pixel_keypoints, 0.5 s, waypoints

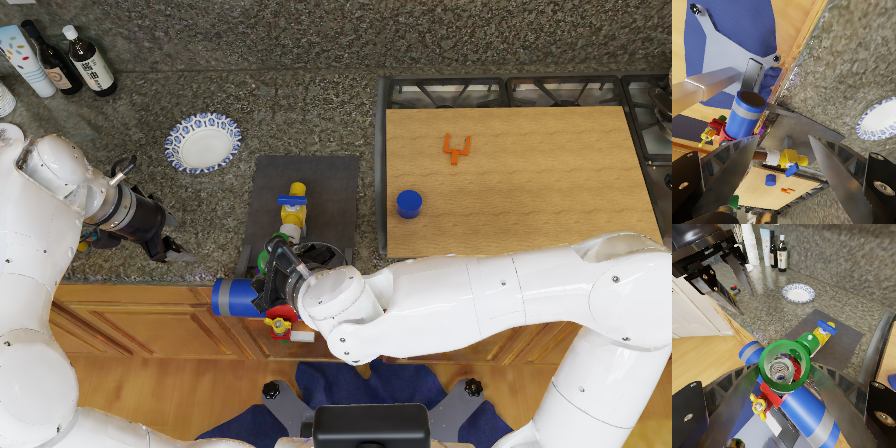R -101 70 874, -40 -13 91, 77 -59 25, 55. L -280 29 954, 35 31 88, -44 -78 45, 65. Camera 1031, -7 -48 -87

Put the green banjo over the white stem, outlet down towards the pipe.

R463591503431576508447557497 L307492500344499499357548501
